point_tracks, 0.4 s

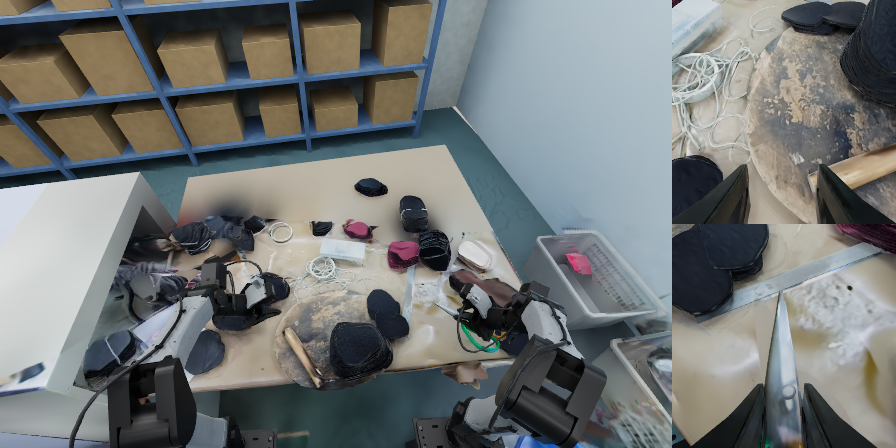R 355 260 810, -53 16 83, 61 -60 51, 23. L -174 232 803, 76 19 62, 32 72 -61, 40. Camera 895, -3 -65 -76
0: (502.8, 319.8, 0.710)
1: (457.0, 320.8, 0.799)
2: (462.9, 309.2, 0.821)
10: (233.2, 305.2, 0.729)
11: (276.9, 315.1, 0.785)
12: (272.9, 296.3, 0.822)

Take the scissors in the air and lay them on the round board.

0: (478.2, 302.6, 0.712)
1: (435.2, 305.0, 0.799)
2: (437.2, 299.1, 0.810)
10: (237.1, 305.2, 0.744)
11: (279.9, 316.3, 0.796)
12: (276.7, 297.5, 0.833)
